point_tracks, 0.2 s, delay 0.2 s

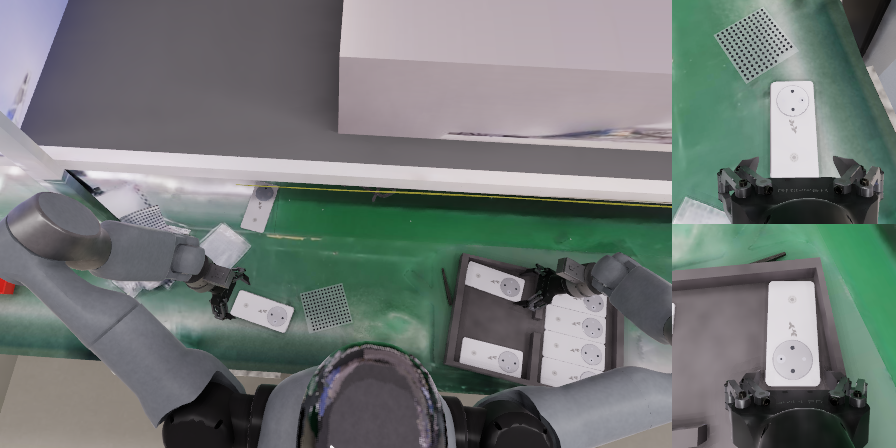R 503 180 1288, -40 21 89, 34 -87 36, 82. L -246 204 1230, 29 45 85, -33 87 -36, 93. Camera 1279, 1 -38 -92
0: (553.1, 285.1, 1.181)
1: (514.0, 306.3, 1.270)
2: (521.4, 272.6, 1.307)
10: (220.1, 285.9, 1.129)
11: (234.0, 321.6, 1.210)
12: (251.1, 281.6, 1.251)

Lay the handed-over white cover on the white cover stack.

0: (553.9, 285.2, 1.183)
1: (515.0, 306.2, 1.272)
2: (522.5, 272.7, 1.308)
10: (220.1, 285.8, 1.129)
11: (233.9, 321.6, 1.210)
12: (251.1, 281.4, 1.251)
